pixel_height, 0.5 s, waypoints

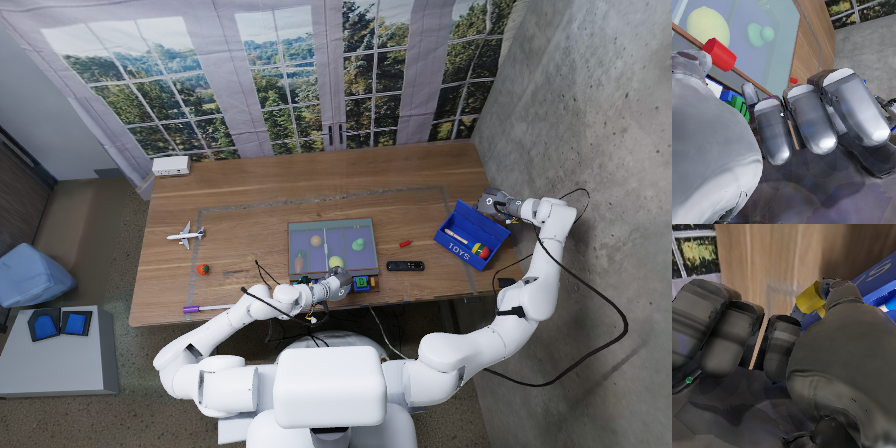R 548 1159 735, 38 82 43, 75 1 -67, 22, tips -42 -151 240, -41 -181 240, -15 -141 140, 8 -146 132, 23 -149 128. L -3 1224 512, -6 50 86, 100 0 7, 38, tips -64 137 233, -63 182 232, -27 144 136, -6 144 133, 13 147 129. Camera 1353, 0 86 51, 100 0 0

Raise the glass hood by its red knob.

R488211191502500498492t500501500 L335275129500500500503t500501500i500500500
